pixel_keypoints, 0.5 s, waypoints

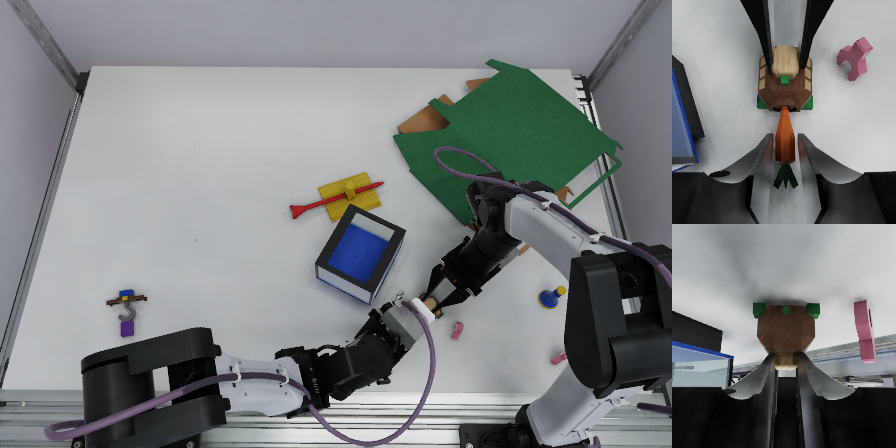R 172 130 833, -33 61 72, 63 71 -32, 20. L 110 184 829, 68 -34 65, 65 70 -31, 16. Camera 860, 0 -42 -91

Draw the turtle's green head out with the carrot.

R634554500593606496601619503 L521712506571662508563648502
